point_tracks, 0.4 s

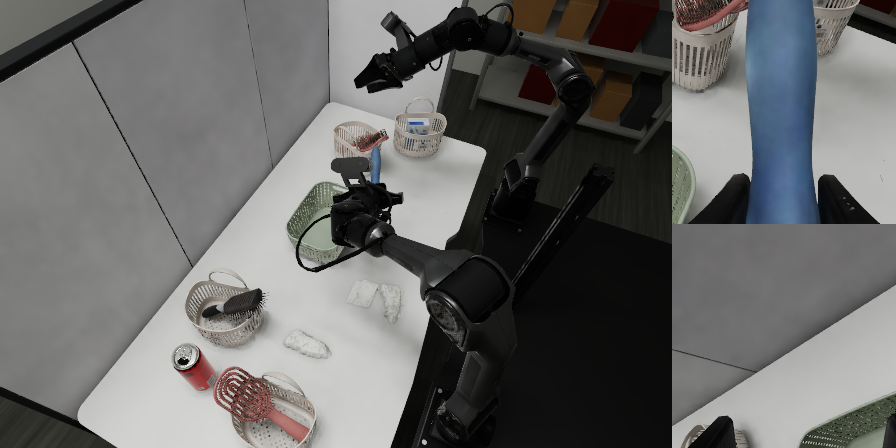R 66 -303 863, -80 28 52, 52 -10 85, 50. L 87 -79 885, 31 -37 88, 94 0 -33, 23. Camera 897, 0 -61 -79
0: (417.3, 55.7, 0.801)
1: (359.0, 80.1, 0.834)
2: (373.8, 86.7, 0.893)
10: (361.5, 206.2, 0.780)
11: (384.8, 188.0, 0.878)
12: (365.7, 188.5, 0.892)

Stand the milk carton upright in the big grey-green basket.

0: (417.8, 37.0, 0.811)
1: (360.9, 59.2, 0.860)
2: (378.6, 65.4, 0.914)
10: (372.6, 205.3, 0.780)
11: (392.2, 194.5, 0.884)
12: (383.4, 193.0, 0.891)
